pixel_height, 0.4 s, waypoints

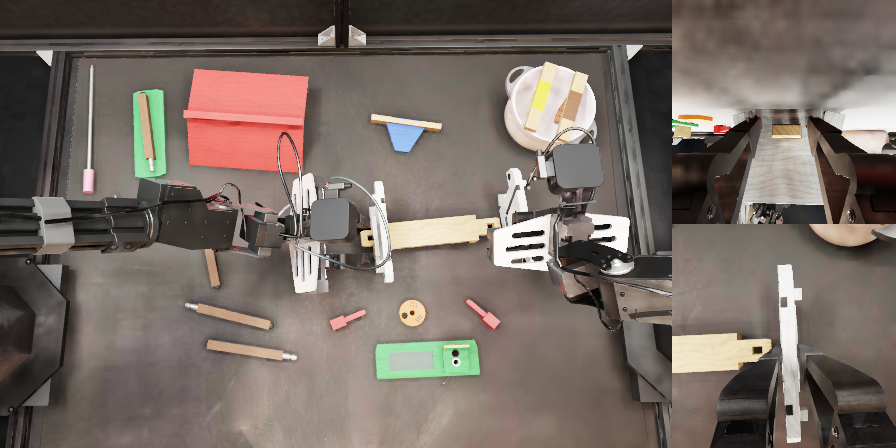R 237 635 140, -5 87 50, 100 0 10, 10. L 31 686 119, 82 58 1, -2 1 100, 35. Camera 705, -1 98 20, 100 1 0

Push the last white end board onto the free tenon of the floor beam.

R522218071500499501490 L364240019500500500501
